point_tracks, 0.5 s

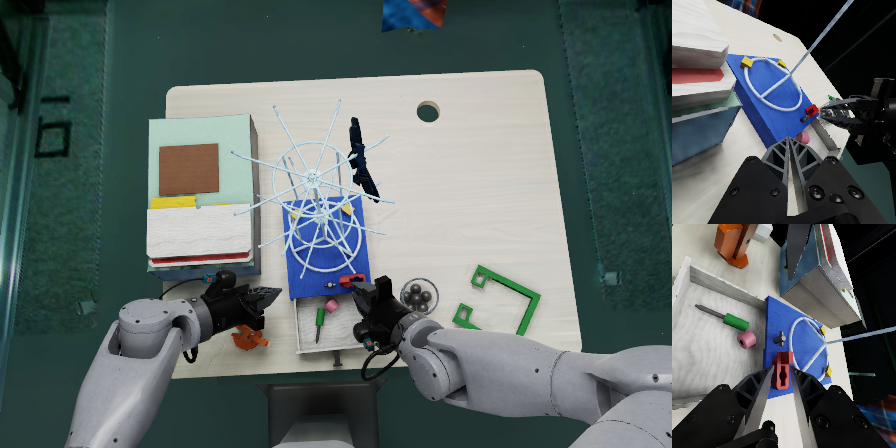R 36 121 1090, -54 -39 75, -4 -87 -49, 19. L -107 128 1080, 73 -20 65, 68 33 -66, 0. Camera 1163, 0 -23 -97
0: (395.7, 324.0, 1.000)
1: (355.9, 298.8, 1.100)
2: (355.3, 281.4, 1.081)
10: (220.4, 314.5, 1.002)
11: (280.6, 296.8, 1.074)
12: (273.8, 292.3, 1.087)

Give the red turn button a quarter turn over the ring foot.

0: (407.3, 295.5, 0.994)
1: (359.8, 292.9, 1.089)
2: (359.0, 269.8, 1.081)
10: (220.5, 314.5, 1.002)
11: (280.6, 296.8, 1.074)
12: (273.8, 292.3, 1.087)
